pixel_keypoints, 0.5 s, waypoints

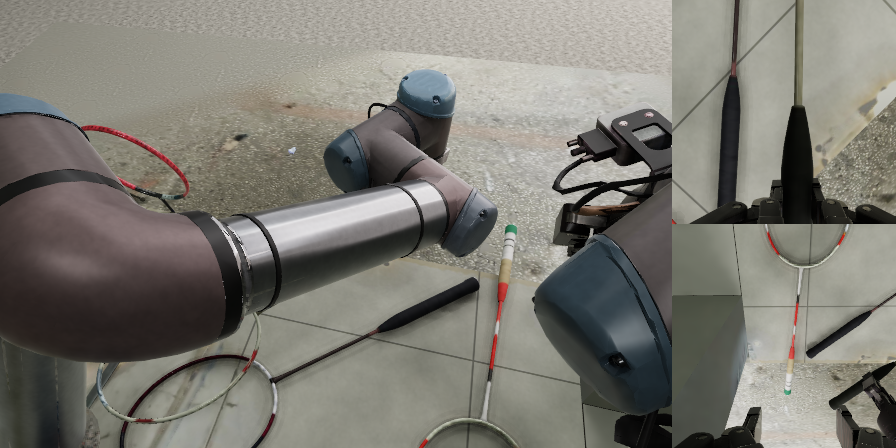R 275 25 503, 13 20 97, -97 -19 17, 60. L 129 15 888, 4 61 79, -50 -68 54, 23. Camera 835, 0 -65 -76

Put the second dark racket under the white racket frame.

R830504500812550499726526501 L588525515580580502585592515
